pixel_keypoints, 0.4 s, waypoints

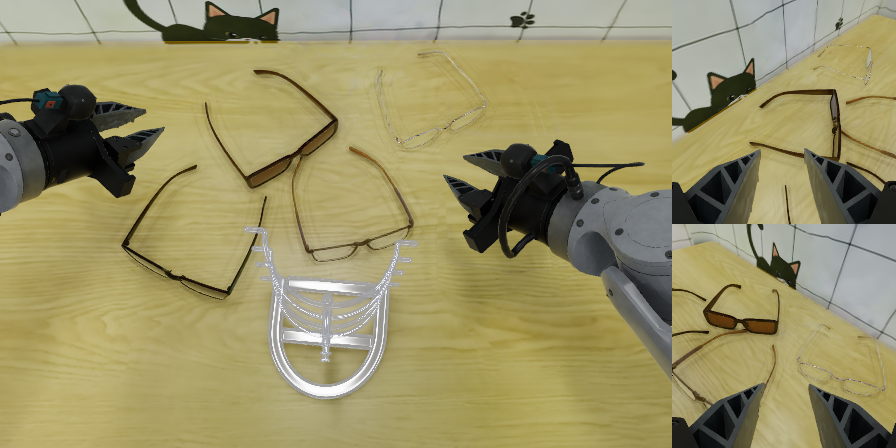R 137 -59 756, -54 -37 76, 72 -67 19, 30. L -210 -108 768, 54 -34 77, 72 67 -21, 29. Camera 849, 0 -32 -95

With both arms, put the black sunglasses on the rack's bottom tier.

R585378519507415527524364529 L186404530298440517289388520
